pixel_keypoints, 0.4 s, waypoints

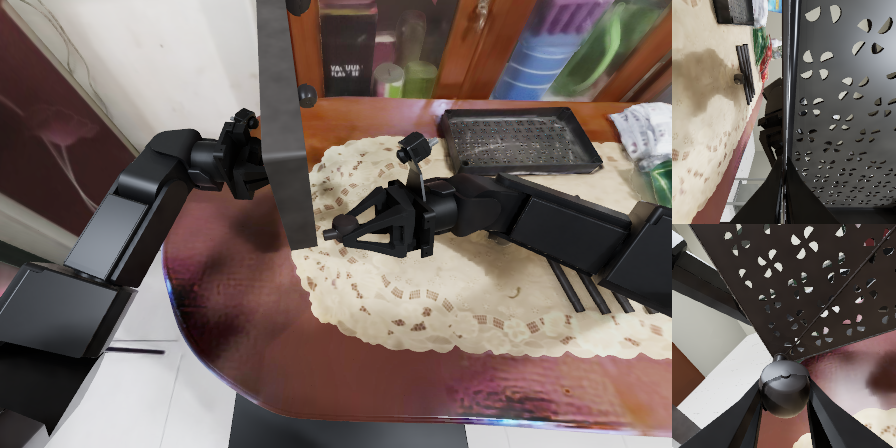R 15 10 375, -96 24 -16, -26 -50 83, 32. L -64 -83 433, 100 7 -4, 0 -50 -87, 2. Base. Camera 487, -1 -50 -87

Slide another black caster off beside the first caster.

R701474495611519646607505570 L375409495455411500456422491 B500500500
